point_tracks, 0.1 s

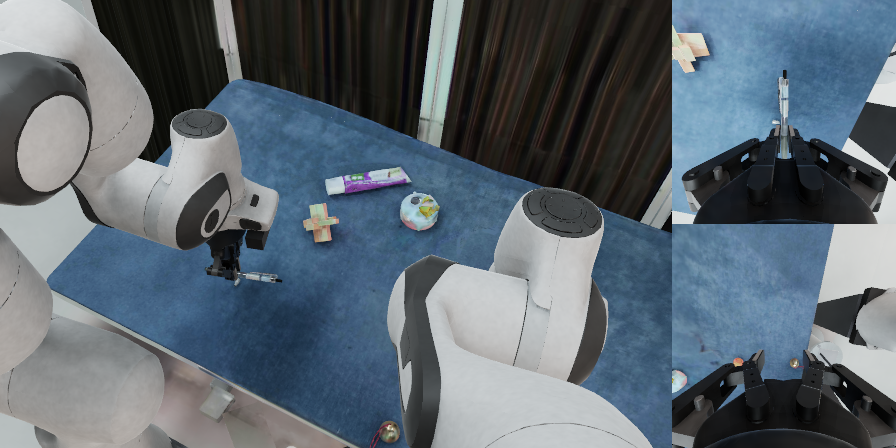R 199 191 833, 0 62 79, -32 74 -58, 54. L -174 73 1092, 0 62 79, -18 77 -61, 10. Camera 986, 0 -61 -79
0: (512.3, 327.4, 0.739)
1: (497.7, 349.1, 0.855)
2: (487.0, 400.3, 0.812)
10: (221.9, 223.4, 0.998)
11: (229.1, 275.2, 1.083)
12: (234.1, 260.5, 1.101)

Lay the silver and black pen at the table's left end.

0: (491.5, 336.6, 0.760)
1: (479.8, 356.1, 0.876)
2: (469.7, 406.8, 0.833)
10: (203.2, 219.1, 1.001)
11: (212.7, 268.5, 1.090)
12: (216.3, 258.7, 1.102)
